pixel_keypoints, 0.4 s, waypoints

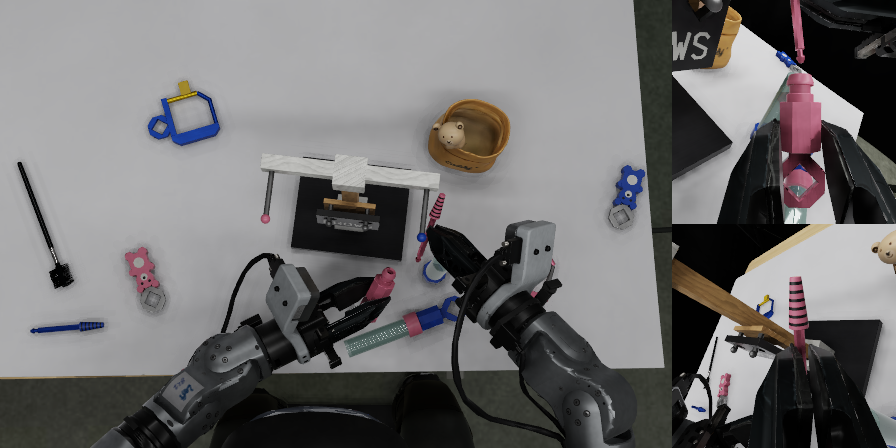R 104 11 894, -58 -67 46, 70 -14 70, 5. L 41 74 936, 88 -43 19, 45 67 -60, 22. Camera 1028, 0 -18 -98

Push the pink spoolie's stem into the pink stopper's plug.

R666665501581532486592525483 L441680498547617505538596492
